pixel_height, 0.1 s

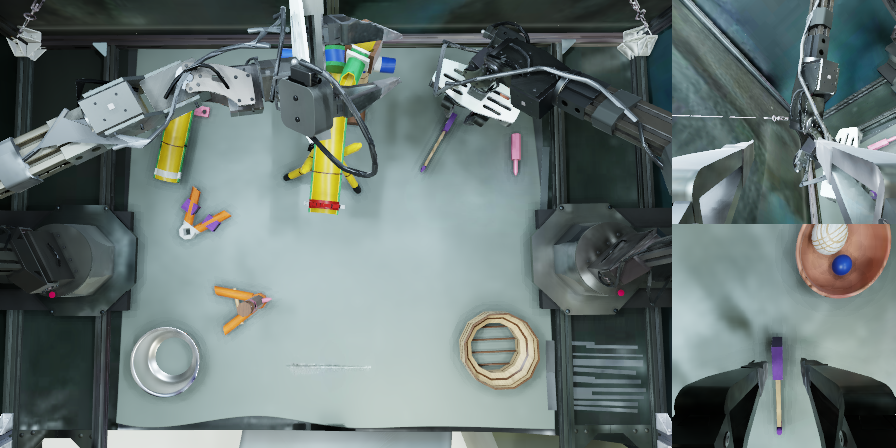R 230 807 262, 2 100 -1, 86 -2 -51, 25. L 65 490 226, 96 18 20, 3 64 -76, 42. Camera 854, 0 100 7, 100 0 0

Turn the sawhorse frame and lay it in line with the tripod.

R458113054502499502501 L409088364509485499499
